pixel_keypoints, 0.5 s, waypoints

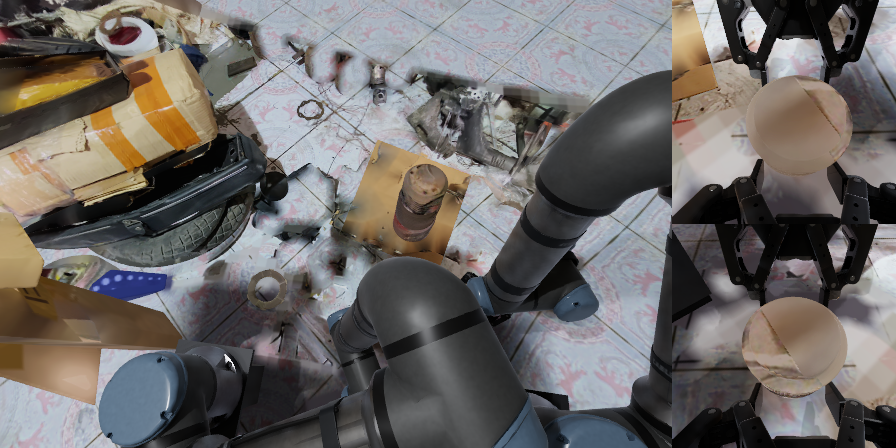R 341 236 915, -37 67 64, -67 -67 32, 66. L 274 290 894, 46 -4 89, 67 67 -32, 65. Camera 1002, -7 -38 -92

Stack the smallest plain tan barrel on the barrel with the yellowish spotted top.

R677513323646580341625538347 L587592333616606344595562350
